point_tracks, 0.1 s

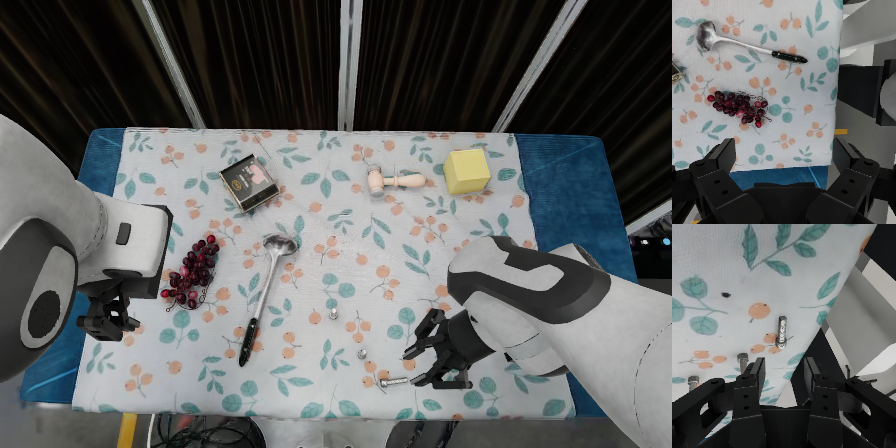R 137 241 756, -58 58 58, 21 79 -58, 36. L -253 82 572, -2 41 91, -4 91 -41, 85. Camera 869, 1 -38 -92
0: (470.3, 335.4, 0.686)
1: (411.9, 350.3, 0.772)
2: (422.3, 382.5, 0.740)
10: (94.0, 256.1, 0.462)
11: (129.2, 329.3, 0.551)
12: (147.2, 249.6, 0.593)

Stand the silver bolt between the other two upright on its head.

0: (470.5, 340.4, 0.696)
1: (409.3, 354.1, 0.776)
2: (422.6, 385.9, 0.750)
